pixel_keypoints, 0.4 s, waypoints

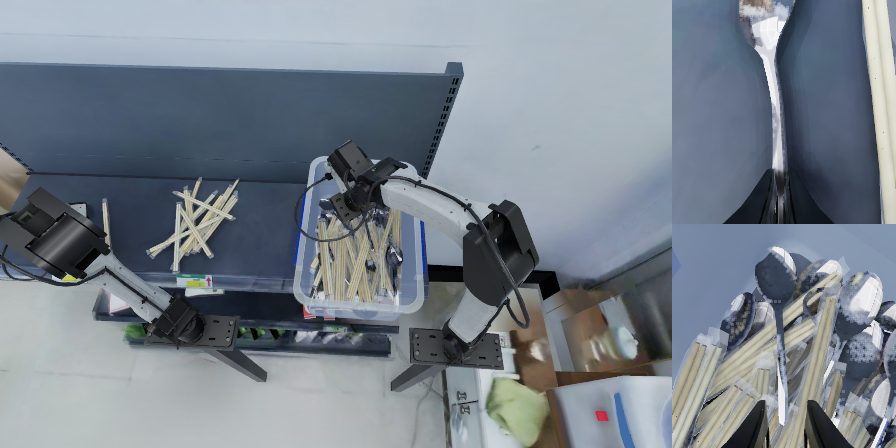R 28 -40 890, -20 16 97, 85 -47 25, 20. L -675 46 973, -39 1 92, 91 -16 39, 7. Camera 884, 1 -49 -87

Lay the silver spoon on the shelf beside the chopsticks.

R524458499503480498519468500 L238530501254526499247528503
